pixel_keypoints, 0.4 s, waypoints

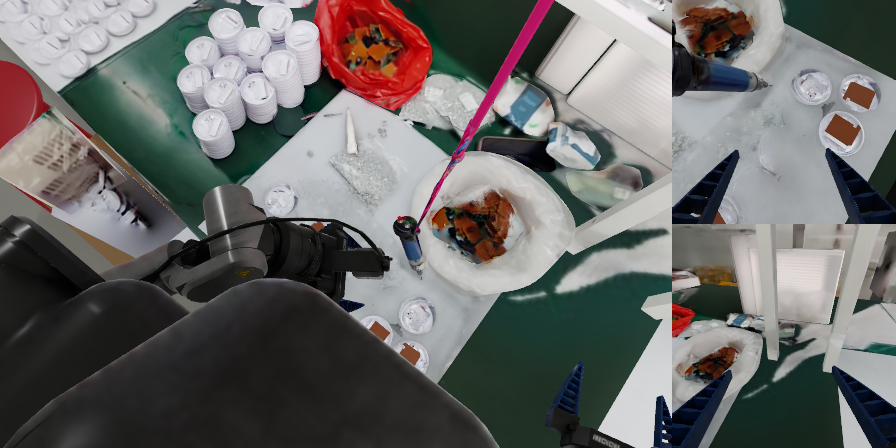R 371 216 612, 39 -76 52, 92 38 -14, 101. L 38 92 796, 62 25 74, -6 96 -28, 85. Camera 879, 0 -29 -96

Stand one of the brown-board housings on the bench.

L500629511532696512545610510
